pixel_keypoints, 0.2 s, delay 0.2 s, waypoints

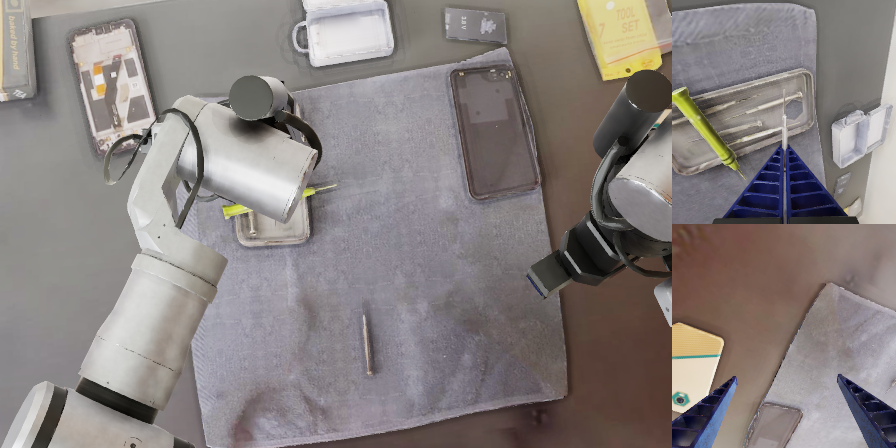R 253 40 1036, 1 38 93, -85 50 -19, 103. L -59 -92 1118, 4 -14 99, 4 -99 -14, 4. Camera 1117, 0 -25 -97

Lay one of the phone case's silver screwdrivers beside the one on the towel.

R781491500802512500701608500 L466492466478495472467517468
